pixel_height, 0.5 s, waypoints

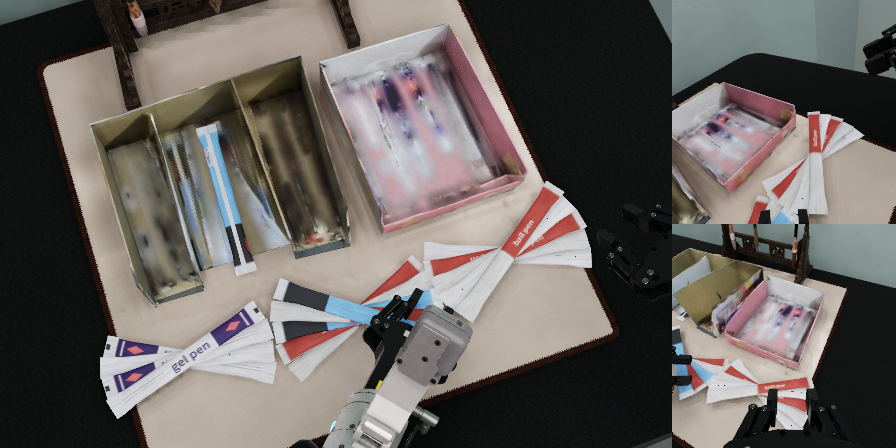R 264 852 289, -61 47 64, 72 -1 69, 28. L 92 936 234, 39 48 78, 86 11 -50, 28. Camera 1000, 0 95 33, 100 0 0

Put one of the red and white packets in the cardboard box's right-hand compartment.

R622228148500500500499 L462320059499511502501
